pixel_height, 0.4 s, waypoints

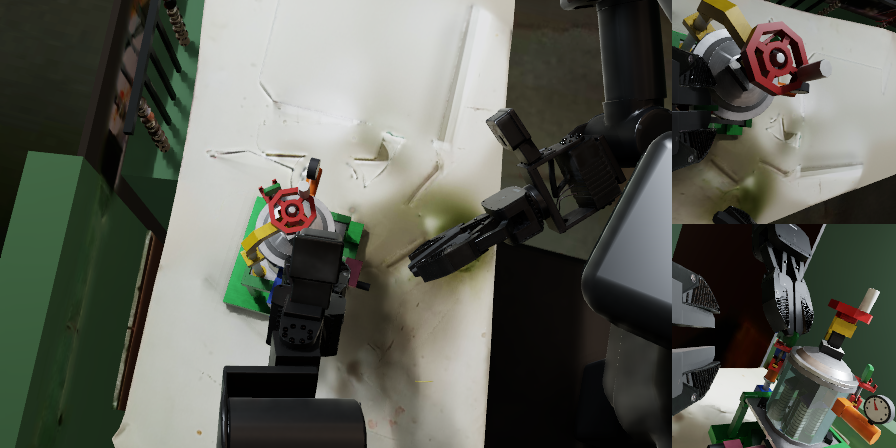R 110 900 220, -87 15 -46, -8 89 45, 18. L -23 875 215, 7 76 64, 99 4 -16, 5. Camera 1105, 0 96 30, 100 0 0

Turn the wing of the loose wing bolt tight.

R420266206500500500501 L315267229505526502497
